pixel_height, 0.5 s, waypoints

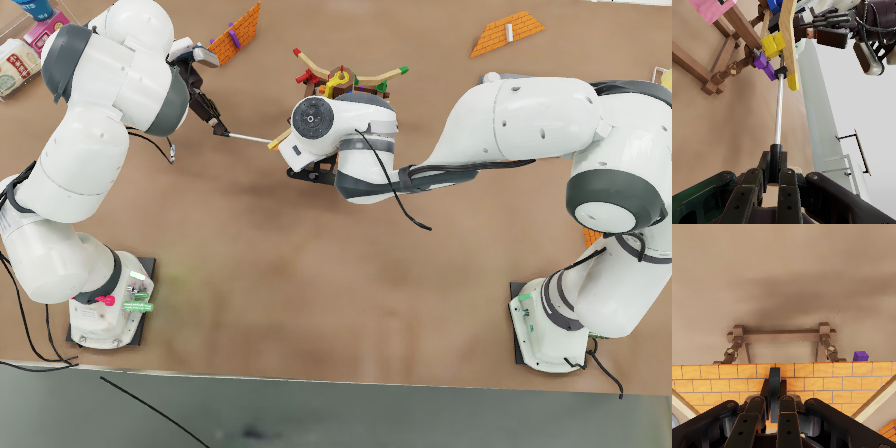R 5 1013 569, 9 93 36, -98 2 19, 11. L -263 1046 636, 61 34 -72, -10 -87 -49, 13. Camera 1205, 2 94 35, 100 -2 0

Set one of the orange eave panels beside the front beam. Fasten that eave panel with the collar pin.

R331147192500500500489 L226130159500500500487
